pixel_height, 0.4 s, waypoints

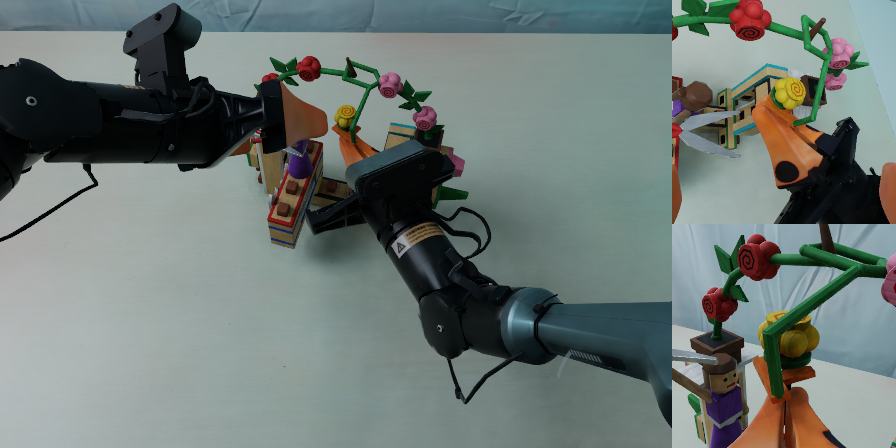R 29 508 374, -43 10 90, 90 0 43, 4. L -49 425 331, 69 59 43, 72 -64 -27, 99. Camera 706, 2 88 48, 100 -2 0

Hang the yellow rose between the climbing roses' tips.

R350148198500500500514 L272131281501500500501
